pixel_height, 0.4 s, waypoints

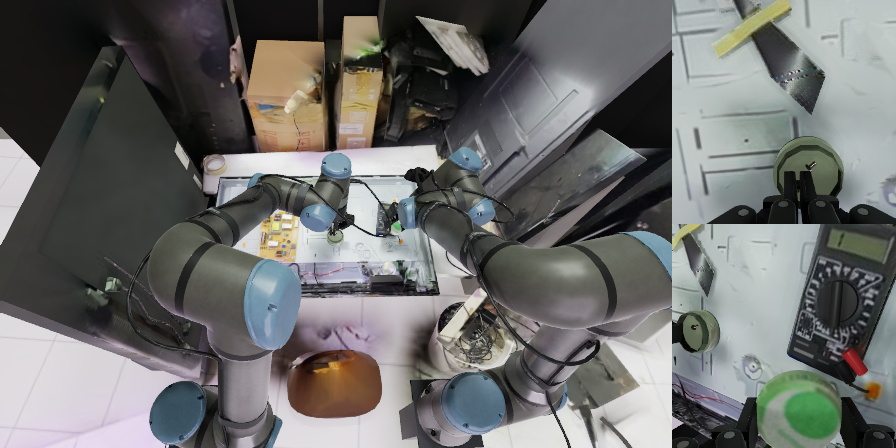R 201 962 596, -46 88 -8, 87 47 14, 54. L 13 1001 600, 0 100 1, 100 0 -5, 6. Camera 1106, 2 85 53, 100 -2 0

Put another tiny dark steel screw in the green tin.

R394226144500500500460 L333232100500500500495
